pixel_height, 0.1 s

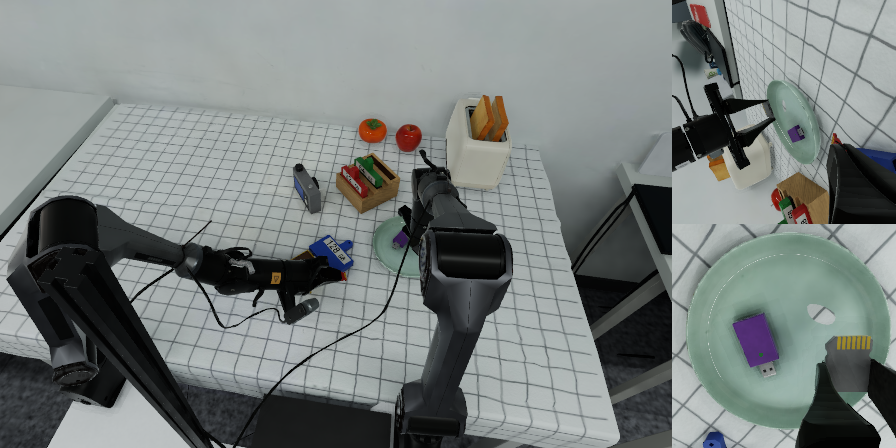R 197 704 490, 10 99 5, 55 -2 -83, 31. L 2 682 404, 83 48 27, -52 85 8, 1. Camera 766, 0 78 62, 100 -1 0

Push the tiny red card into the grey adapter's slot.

R410243097504508514469 L335276085500500500499
